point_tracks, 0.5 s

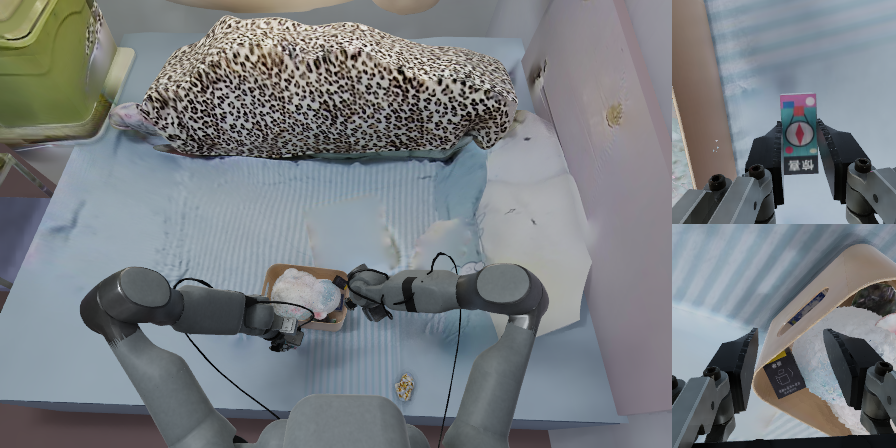R 60 242 1302, -11 26 96, -81 53 -24, 45. L -145 372 1264, 17 49 86, -20 87 -45, 20. Camera 1413, 0 -48 -88
0: (361.1, 296.2, 1.187)
1: (363.0, 293.8, 1.310)
2: (346.7, 305.4, 1.295)
10: (278.1, 333.9, 1.161)
11: (287.6, 350.4, 1.255)
12: (290.9, 337.4, 1.273)

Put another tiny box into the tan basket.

0: (386.9, 332.6, 1.178)
1: (394.2, 338.9, 1.288)
2: (369.5, 344.0, 1.279)
10: (264.4, 294.6, 1.172)
11: (269.1, 311.3, 1.271)
12: (276.1, 305.7, 1.279)
